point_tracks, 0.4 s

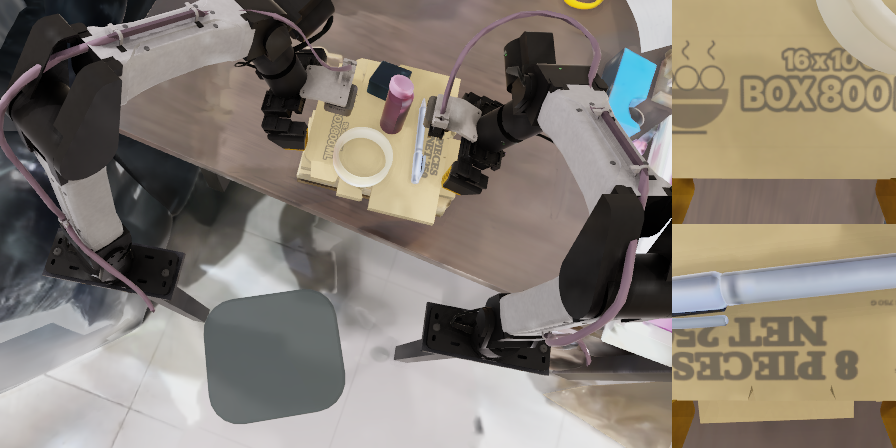R 189 -117 844, -43 18 89, 23 -93 30, 94. L -44 -179 844, 29 34 90, -22 93 -29, 94. Camera 867, 6 -28 -96
0: (506.7, 126.0, 0.738)
1: (447.6, 183.5, 0.828)
2: (459.2, 120.9, 0.861)
10: (280.4, 67.3, 0.737)
11: (300.2, 144.2, 0.828)
12: (316.9, 82.5, 0.860)

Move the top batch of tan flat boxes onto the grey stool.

0: (498.3, 125.5, 0.720)
1: (431.9, 183.0, 0.801)
2: (441.2, 118.1, 0.836)
10: (286.4, 72.3, 0.715)
11: (311.1, 153.5, 0.798)
12: (331.8, 91.2, 0.833)
